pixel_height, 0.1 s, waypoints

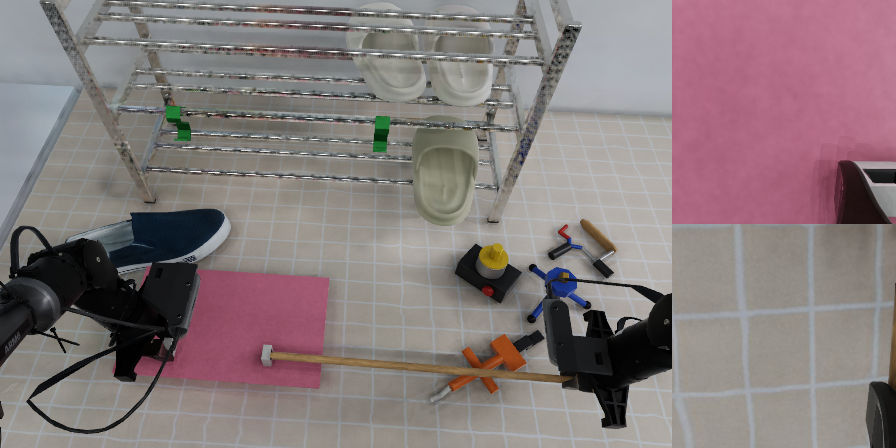R 326 704 238, -16 98 11, 8 -10 99, 9. L -243 705 286, 21 98 -2, -8 0 -100, 22. Camera 764, 0 81 58, 100 0 0

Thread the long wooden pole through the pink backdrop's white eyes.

R562377059501499500491 L169346059501500501478
